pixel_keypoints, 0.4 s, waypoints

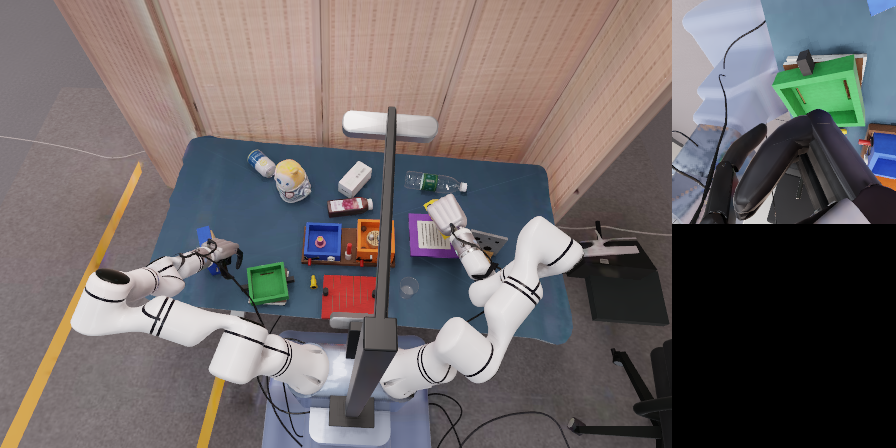R 300 -13 1211, -8 20 98, -48 -86 14, 14, tips -15 96 116, -32 109 144, -32 73 91, -46 74 76, -62 80 65. L -302 143 1234, 44 73 52, 27 -67 70, 32, tips 17 89 119, 41 118 147, 35 74 84, 48 75 70, 64 78 60. Camera 1301, 1 -49 -87

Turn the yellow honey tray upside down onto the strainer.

R600510538600511537595504534t500500500i500500500m500500500 L375529500404560502395583497i500500500l500500500
